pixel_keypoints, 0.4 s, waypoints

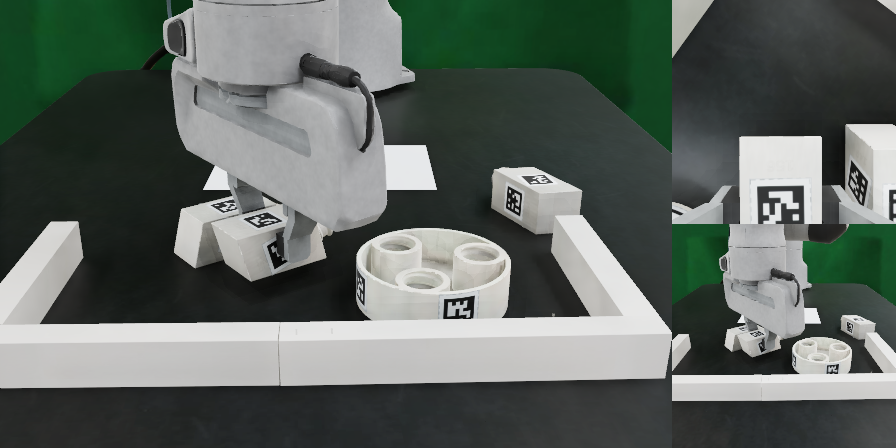R -42 5 560, 0 92 40, -59 -32 74, 34. Camera 257, -1 -92 -39

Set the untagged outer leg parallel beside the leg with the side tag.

R432277509458553512421519502
